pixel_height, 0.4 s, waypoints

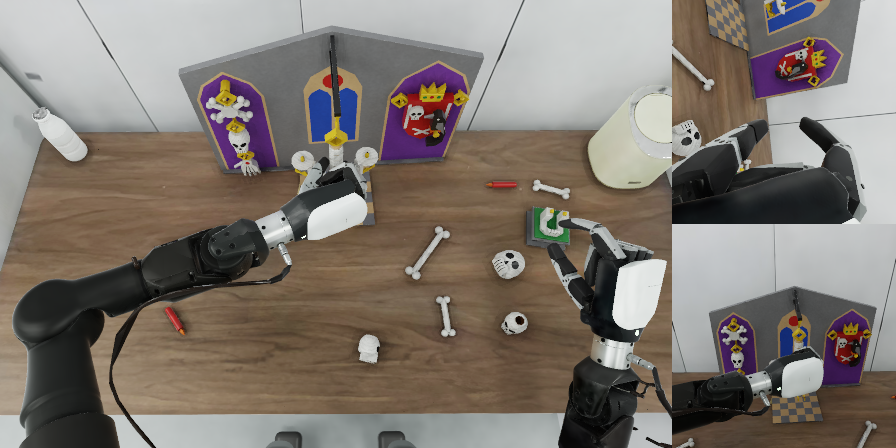R 321 601 249, -42 37 83, 11 -89 45, 30, tips -9 129 178, -6 180 173, -12 129 110, -34 125 105, -51 127 109. L -1 630 390, -6 26 96, 96 27 -1, 21, tips 52 135 169, 48 178 163, 41 131 105, 62 128 97, 78 128 96. Camera 849, 0 91 41, 100 0 0

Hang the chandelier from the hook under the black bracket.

R560236248500500500507t500501500i500500500m500500500 L336160218500500500479t500500500i500500500
